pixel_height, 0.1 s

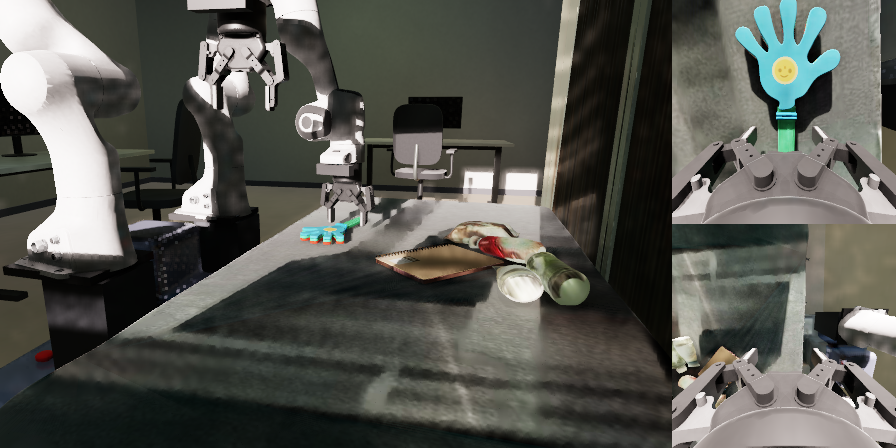R -149 -13 772, -2 100 1, -96 -2 28, 85. L 30 273 1180, 0 100 0, -88 1 48, 85. Camera 295, 0 23 97, 100 0 0

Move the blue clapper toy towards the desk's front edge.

L346221025500500500500
